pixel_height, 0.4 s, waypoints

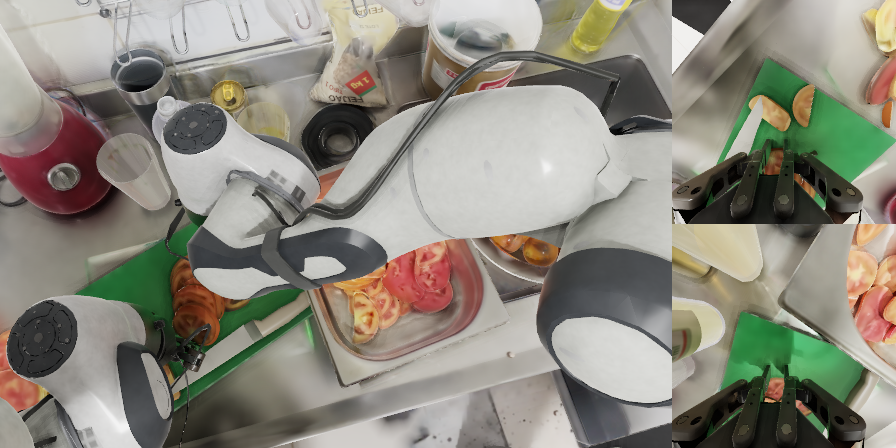R -170 840 271, -5 100 -6, 83 1 -56, 25. L -242 837 115, 5 99 13, -91 0 40, 24. Camera 870, 0 94 35, 100 0 0

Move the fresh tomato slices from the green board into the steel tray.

R225264016498485499499 L184335031500500500499
